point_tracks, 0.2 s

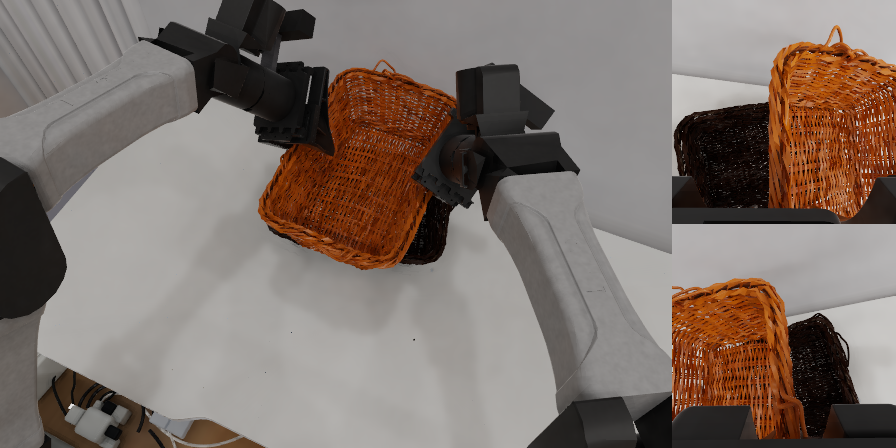R 118 -55 695, -7 -17 98, 82 55 15, 13. L -29 -105 720, 57 10 82, 81 13 -58, 46. Camera 802, 0 -52 -85
0: (447.9, 193.0, 0.577)
1: (413.3, 176.4, 0.692)
2: (432.6, 190.1, 0.697)
10: (255.8, 127.9, 0.622)
11: (333.8, 150.7, 0.701)
12: (297.3, 148.5, 0.739)

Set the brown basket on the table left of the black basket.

0: (447.8, 193.8, 0.579)
1: (417.1, 180.3, 0.696)
2: (428.8, 188.5, 0.699)
10: (258.0, 125.0, 0.627)
11: (322.9, 145.0, 0.719)
12: (310.7, 144.6, 0.731)
